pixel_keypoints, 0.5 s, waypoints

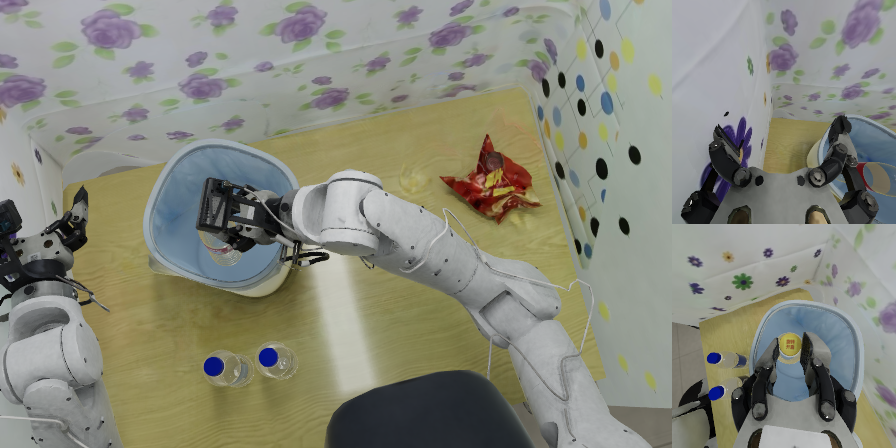R -188 -7 935, -87 2 50, 11 -96 25, 31. L -419 -28 856, -32 -80 51, 94 -33 8, 120. Camera 1279, 0 -26 -97

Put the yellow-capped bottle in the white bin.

R425509568369529576373499571 L209577500
